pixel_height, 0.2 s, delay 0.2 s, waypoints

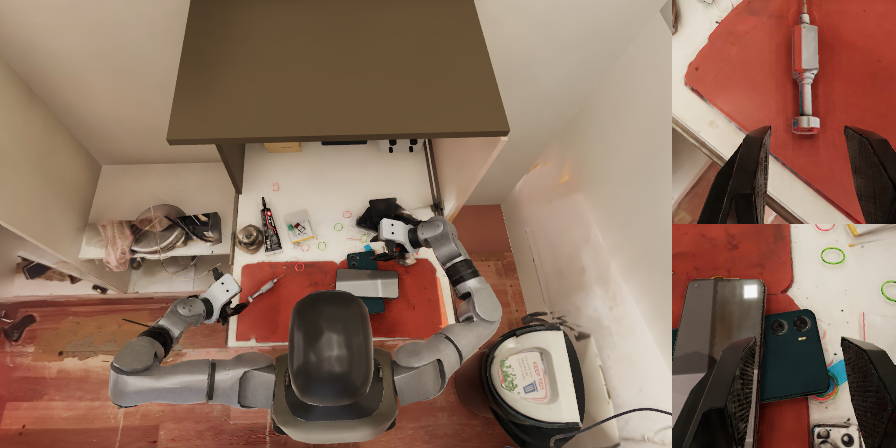R 100 892 351, -77 64 2, 4 1 100, 40. L -215 936 244, 51 76 41, 62 0 -78, 36. Camera 990, 1 90 43, 100 -1 0

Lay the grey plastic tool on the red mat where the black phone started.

R374250097499500500501 L242298054499498498501
